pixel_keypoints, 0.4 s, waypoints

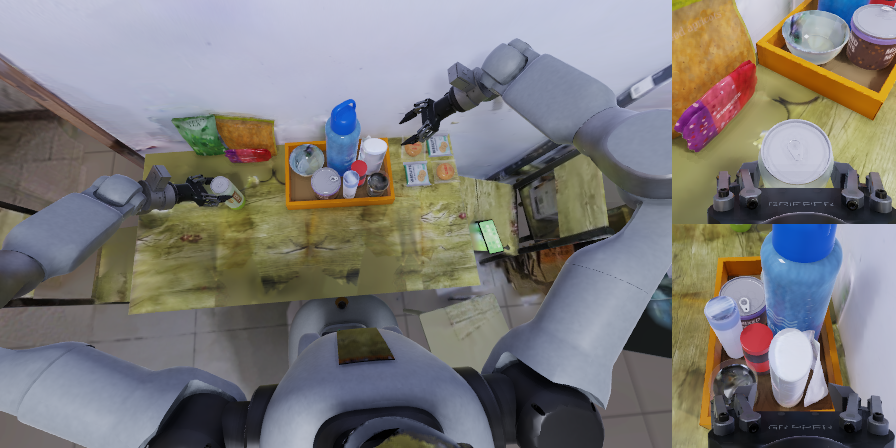R 197 -270 821, -58 21 79, -1 -97 25, 69. L -356 -113 890, 51 -18 84, 61 77 -20, 63. Camera 957, 1 -26 -97

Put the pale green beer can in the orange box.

R600333500567383501565347499 L356447478396453483388434477
